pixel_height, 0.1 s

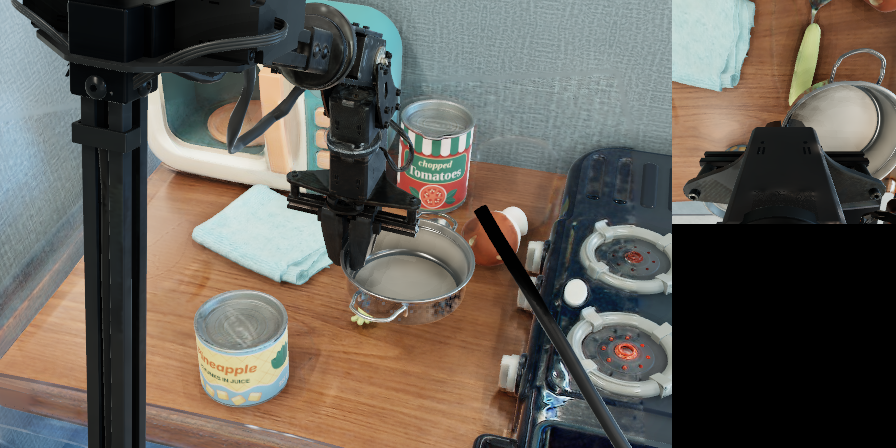R 11 460 586, 0 100 3, 94 1 -35, 9. Camera 536, 0 60 80, 100 0 0

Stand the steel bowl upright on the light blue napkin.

R323229071500503501491
